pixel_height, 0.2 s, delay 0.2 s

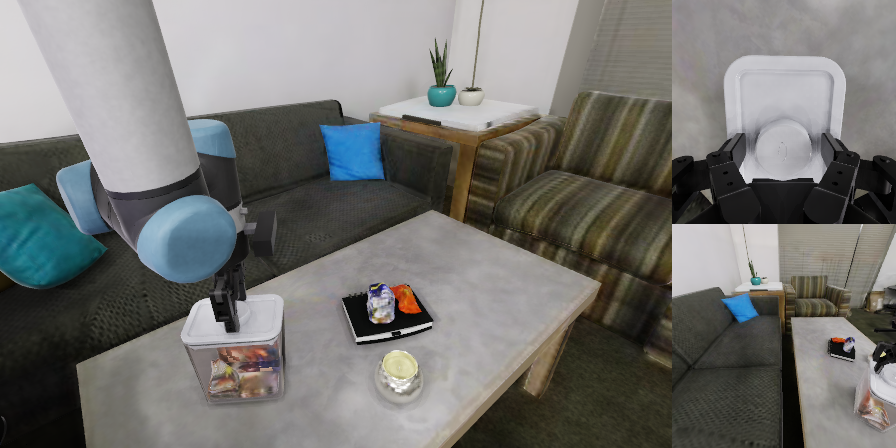R -174 397 439, 0 100 0, 9 0 -100, 66. Camera 576, -1 48 88, 100 2 0

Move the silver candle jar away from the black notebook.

R236306185499500500508
